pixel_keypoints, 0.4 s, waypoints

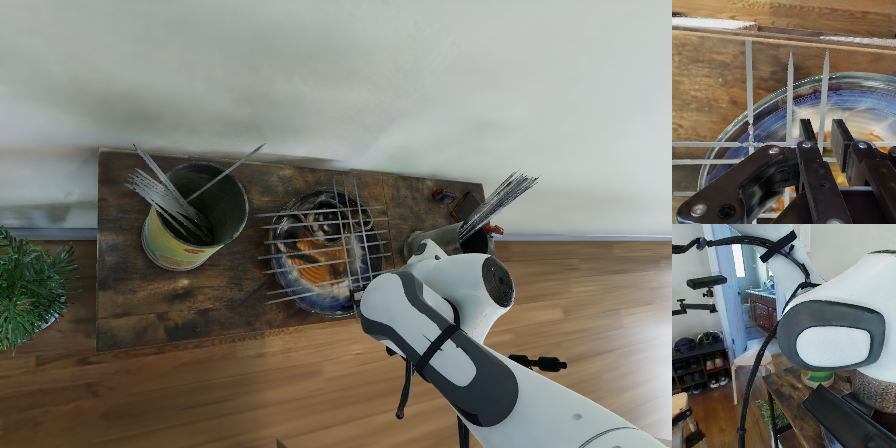R 47 144 817, -49 20 85, -86 7 -51, 19. Camera 769, 49 -23 -84

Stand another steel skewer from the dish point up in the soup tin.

R554605510528605511511611507
